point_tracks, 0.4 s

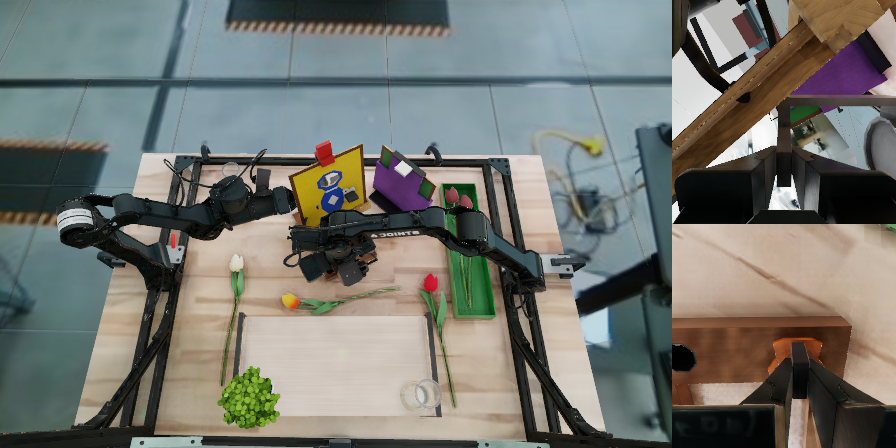R -2 102 1052, -6 38 93, -89 41 -22, 8. L -64 -72 958, 94 -27 20, -21 -2 98, 10. Camera 1040, 0 -42 -91
0: (338.1, 248.4, 0.941)
1: (340.1, 260.9, 1.055)
2: (330.5, 265.5, 1.049)
10: (259.0, 207.1, 0.934)
11: (307.9, 194.0, 0.972)
12: (309.8, 193.3, 0.943)

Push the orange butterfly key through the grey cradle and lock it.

0: (338.1, 245.5, 0.925)
1: (338.7, 259.1, 1.039)
2: (331.8, 262.5, 1.034)
10: (259.1, 207.2, 0.933)
11: (308.2, 193.9, 0.967)
12: (309.5, 193.5, 0.948)
